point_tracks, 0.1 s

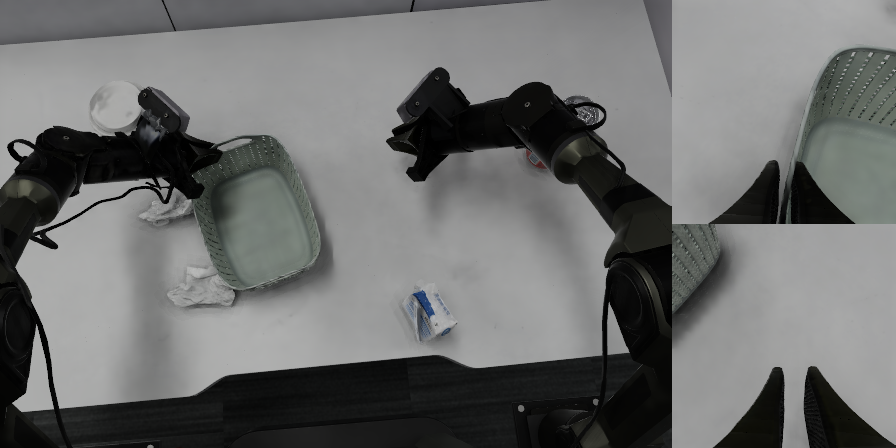R 89 -121 818, -63 -1 77, 45 -82 35, 10. L -180 -102 830, 62 -13 77, 59 73 -35, 6. Camera 859, 0 -26 -96
0: (466.7, 129.1, 0.726)
1: (394.1, 146.8, 0.813)
2: (402.7, 130.7, 0.824)
10: (137.1, 156.6, 0.737)
11: (215.7, 159.6, 0.825)
12: (206.6, 147.3, 0.834)

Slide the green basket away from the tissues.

0: (465.8, 129.6, 0.724)
1: (393.8, 147.2, 0.812)
2: (402.3, 132.1, 0.823)
10: (137.6, 156.5, 0.736)
11: (215.6, 159.1, 0.825)
12: (206.5, 147.4, 0.834)
